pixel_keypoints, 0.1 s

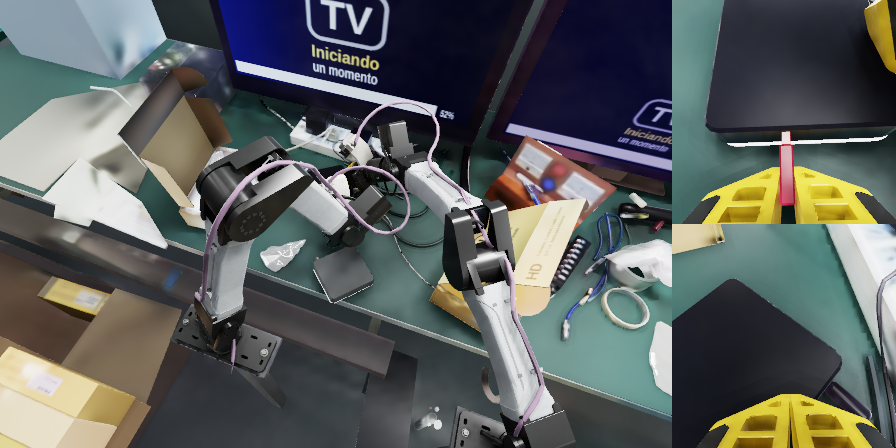R 28 -128 941, -68 -1 74, 53 -71 47, 0. L -6 -32 905, -20 -28 94, 97 -22 14, 5. Camera 750, 0 -56 -83

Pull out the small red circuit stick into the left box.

R546421503510432504514425504 L510510470504487474496489475
